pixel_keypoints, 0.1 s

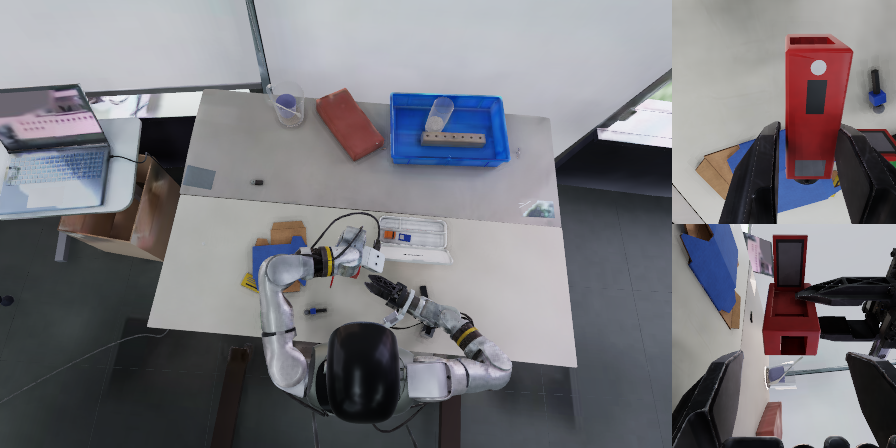R 90 147 975, -87 -47 14, 8 -41 -91, 57. L 19 109 968, -10 41 91, -23 88 -42, 26. Camera 1084, 1 -32 -95

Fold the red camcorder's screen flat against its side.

R575619500531591503537577496 L514539500506569506508558494
